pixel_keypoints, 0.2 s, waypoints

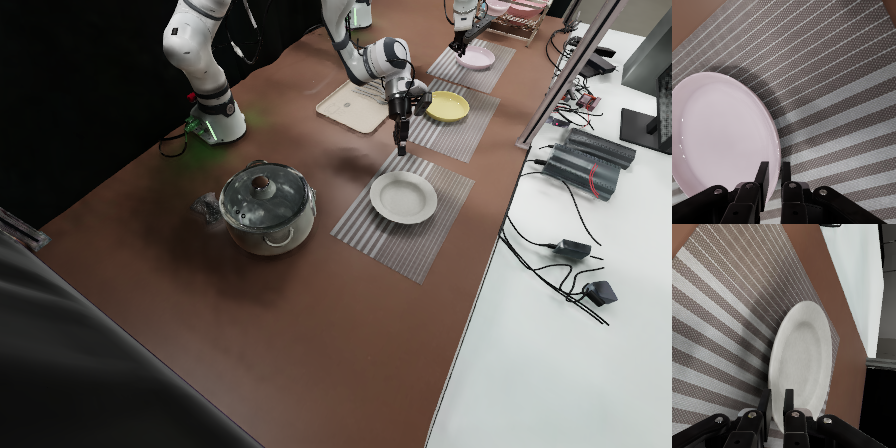R 216 -239 966, 4 100 -2, 0 -2 -100, 14. L 574 -780 1344, 31 35 88, -81 59 5, 14. Camera 762, 0 -55 -84

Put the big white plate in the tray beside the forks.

R563342511561398515564393506 L627209500623248500627243500
